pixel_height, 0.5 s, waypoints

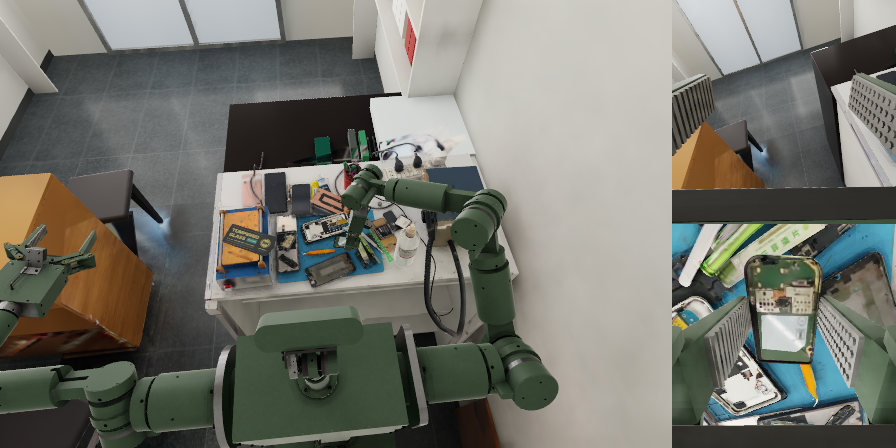R 28 1067 597, -15 99 0, -14 -2 -99, 47. L -583 682 411, -10 35 93, 96 29 -1, 85. Camera 1125, -1 85 53, 100 1 0

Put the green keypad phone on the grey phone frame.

R332264039506436504493
